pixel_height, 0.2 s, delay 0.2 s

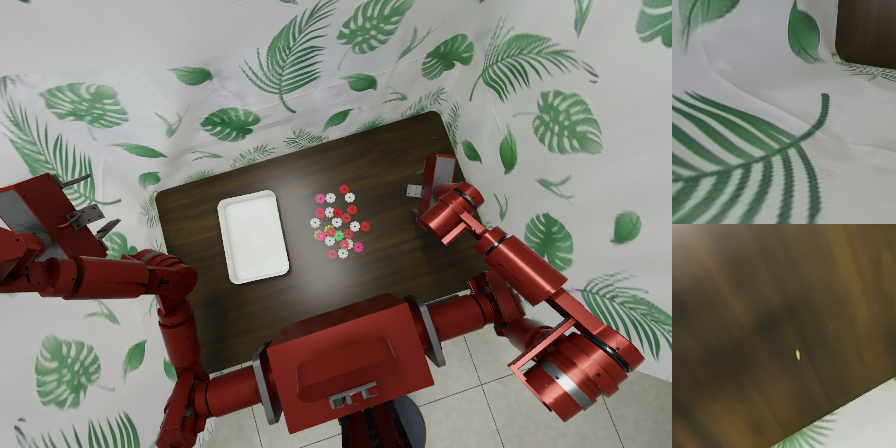R 231 771 197, 1 96 27, 11 -27 96, 94. L -472 577 126, -19 83 53, 25 56 -79, 94. Camera 926, 1 99 14, 100 -1 0

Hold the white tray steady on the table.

R370220061473454492500 L098202349500500500499
